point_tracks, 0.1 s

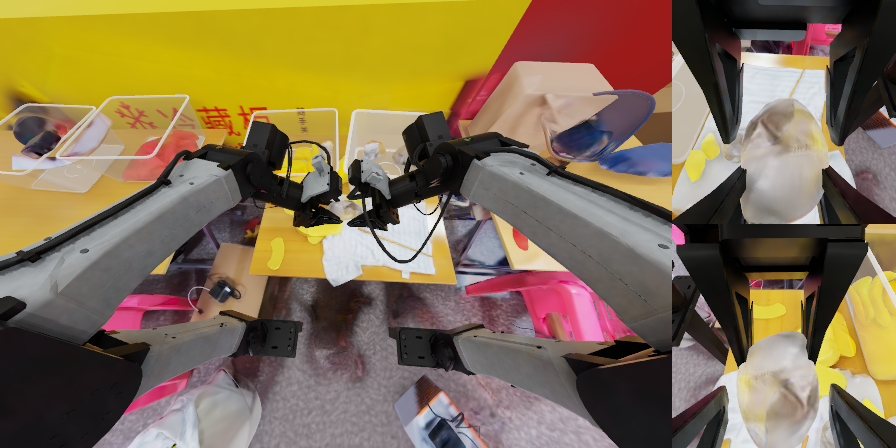R 38 -32 418, -79 27 55, 1 -89 45, 67. L 2 -29 426, 83 25 49, 0 89 -46, 43. Camera 509, -4 -44 -90
0: (407.1, 189.6, 0.352)
1: (353.8, 227.1, 0.398)
2: (352.5, 193.4, 0.438)
10: (285.6, 193.6, 0.367)
11: (336.9, 223.5, 0.411)
12: (336.7, 199.5, 0.440)

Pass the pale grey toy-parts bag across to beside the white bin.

0: (408.1, 188.9, 0.351)
1: (354.6, 226.9, 0.397)
2: (353.3, 192.4, 0.437)
10: (285.6, 193.6, 0.367)
11: (336.9, 221.7, 0.413)
12: (336.8, 201.0, 0.438)
